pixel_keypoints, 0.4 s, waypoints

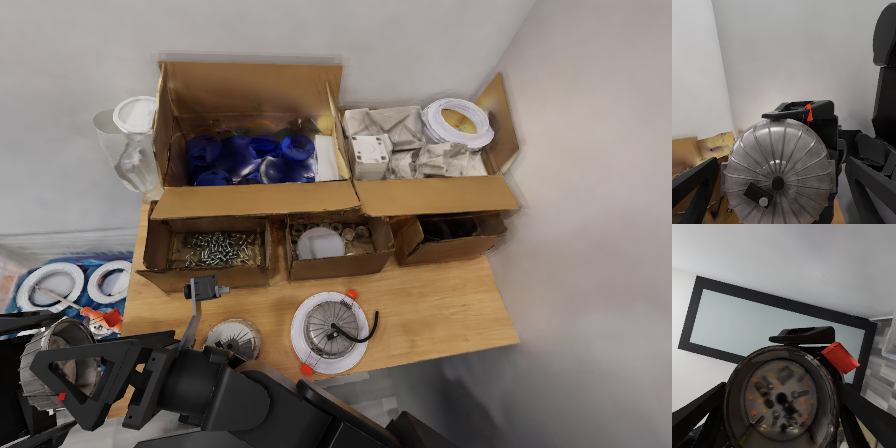R -250 128 295, -95 -29 -12, -19 26 95, 81. L -267 140 287, 90 -37 -23, 32 92 -23, 98. Camera 503, 14 -49 -86

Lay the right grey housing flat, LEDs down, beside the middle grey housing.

R368737500224705574263689441 L145760501225765525217668479
